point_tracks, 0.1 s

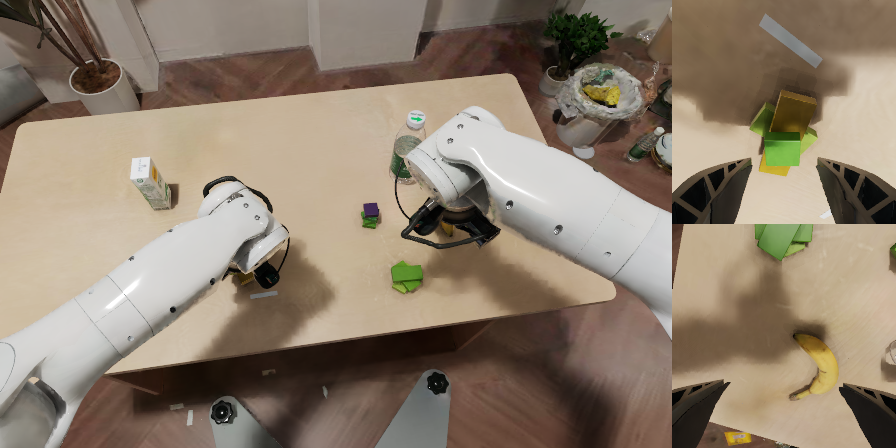R 210 -14 720, 27 28 92, -58 -72 39, 79. L -181 58 781, -26 23 94, -70 62 -35, 45. Camera 772, 1 -48 -88
0: (461.0, 190.8, 0.610)
1: (482.5, 237.4, 0.701)
2: (441.5, 195.2, 0.740)
10: (239.3, 243.2, 0.668)
11: (221.9, 267.6, 0.769)
12: (250.1, 244.2, 0.792)

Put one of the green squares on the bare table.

0: (460.9, 190.8, 0.610)
1: (482.5, 237.3, 0.701)
2: (441.6, 195.1, 0.739)
10: (240.2, 244.4, 0.673)
11: (223.3, 268.3, 0.775)
12: (250.9, 245.3, 0.797)
